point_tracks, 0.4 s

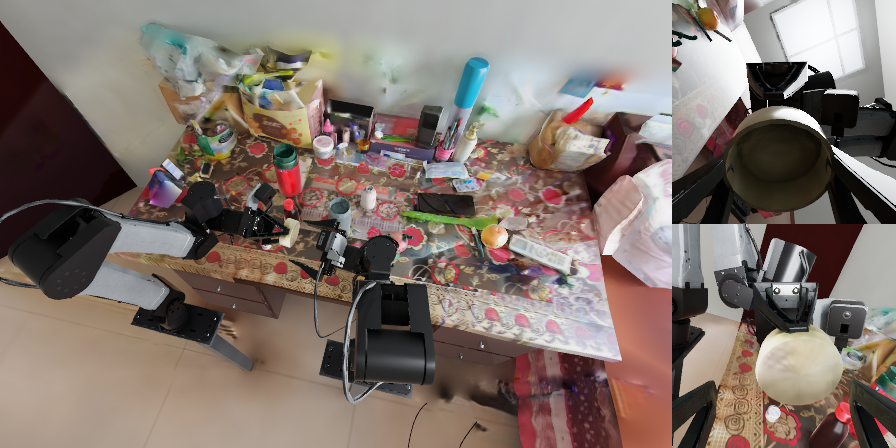R -74 42 703, -94 -29 15, 32 -93 17, 88. L -110 20 709, 97 20 -11, -7 -22 -97, 60. Camera 809, 0 -53 -85
0: (354.0, 259.7, 0.686)
1: (293.9, 266.3, 0.694)
2: (310.4, 220.0, 0.712)
10: (235.8, 222.4, 0.722)
11: (282.2, 229.5, 0.669)
12: (290.1, 236.4, 0.748)

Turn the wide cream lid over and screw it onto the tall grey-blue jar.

0: (345.3, 250.6, 0.686)
1: (285.0, 257.5, 0.691)
2: (301.8, 211.1, 0.711)
10: (235.8, 222.4, 0.722)
11: (284.3, 231.4, 0.689)
12: (288.3, 234.8, 0.728)
